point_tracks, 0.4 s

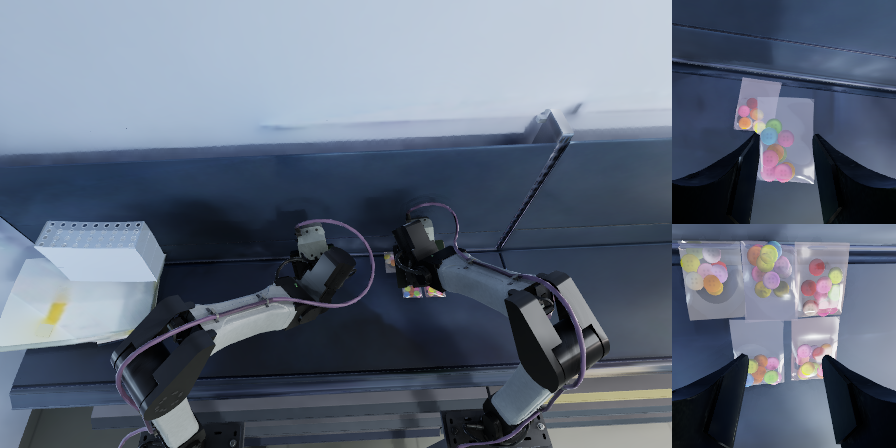R 210 129 966, 14 1 99, 98 -13 -14, 65. L -38 107 922, -4 -37 93, 98 -19 -3, 46. Camera 914, -1 -57 -82
0: (424.5, 282.7, 0.847)
1: (403.3, 277.6, 0.972)
2: (437.8, 274.0, 0.960)
10: (320.0, 296.8, 0.811)
11: (333.5, 266.8, 0.921)
12: (306.3, 271.9, 0.923)

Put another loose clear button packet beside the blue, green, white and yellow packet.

0: (457.9, 279.5, 0.811)
1: (426.7, 276.7, 0.934)
2: (466.1, 272.4, 0.927)
10: (340.8, 304.6, 0.811)
11: (349.6, 275.9, 0.923)
12: (327.2, 279.7, 0.925)
